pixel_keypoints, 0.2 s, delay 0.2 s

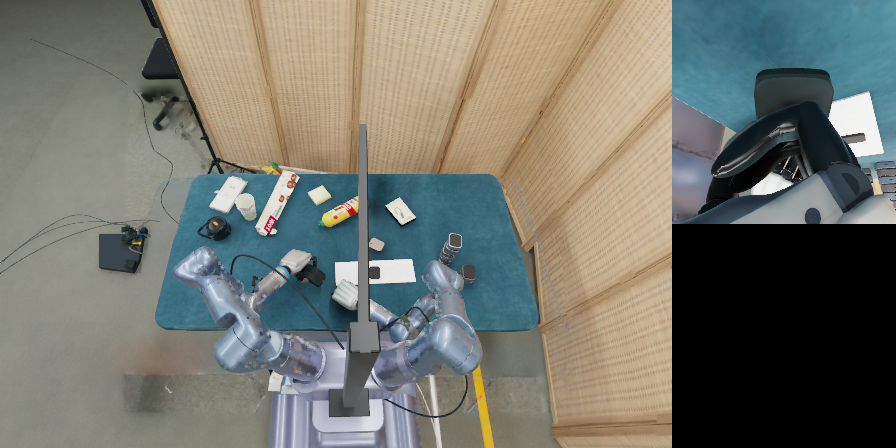R 43 280 1297, -1 56 83, -88 -40 26, 57, tips -25 92 116, -40 139 132, -35 80 77, -48 80 63, -63 77 56. L -96 184 1281, 53 66 54, 46 -75 47, 46, tips 13 97 110, 33 138 133, 34 76 83, 44 79 65, 61 78 58. Camera 1266, -1 -53 -85

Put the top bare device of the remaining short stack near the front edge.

R513592500519618502504607499t500500500 L454545500477567497470583503t500500500i500499500
